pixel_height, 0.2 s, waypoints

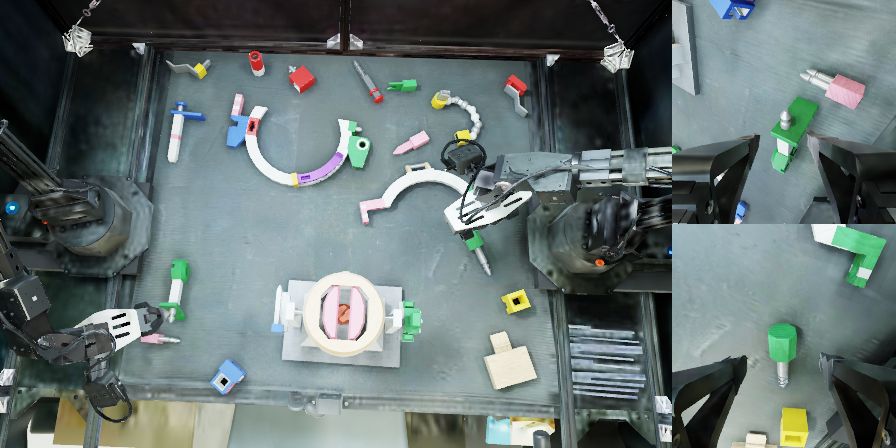R 265 940 256, 4 100 -9, 91 0 41, 56. L -322 916 88, 43 88 21, -87 47 -17, 39. Camera 1008, 0 96 27, 100 0 0

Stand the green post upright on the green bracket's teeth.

R478228068500500500501 L157317088500500500501
